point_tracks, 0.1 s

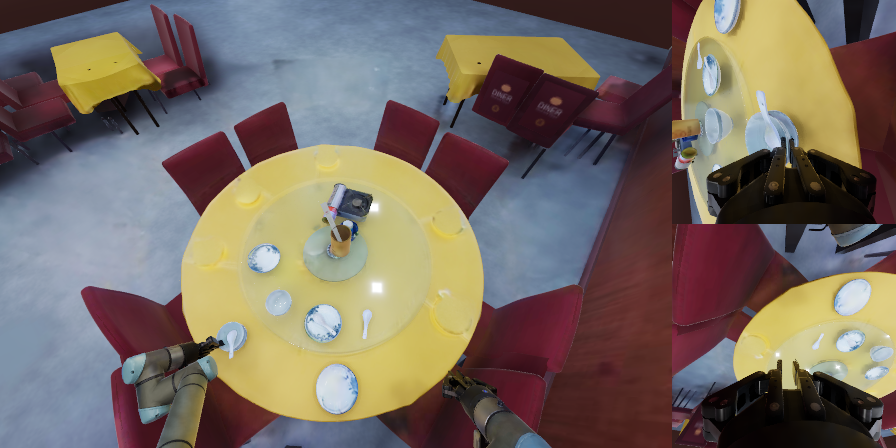R 328 419 704, 2 10 99, -100 -4 2, 19. L -477 493 1051, 47 16 87, -65 73 22, 6. Camera 1224, 0 -55 -83
0: (478.7, 402.2, 0.585)
1: (462.4, 376.8, 0.704)
2: (448.0, 376.0, 0.705)
10: (191.6, 352.4, 0.946)
11: (217.8, 346.2, 1.053)
12: (221.3, 342.2, 1.048)

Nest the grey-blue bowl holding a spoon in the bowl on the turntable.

0: (478.7, 402.2, 0.585)
1: (462.5, 376.8, 0.704)
2: (447.9, 376.0, 0.705)
10: (192.0, 352.4, 0.949)
11: (218.6, 345.8, 1.056)
12: (221.3, 342.8, 1.052)
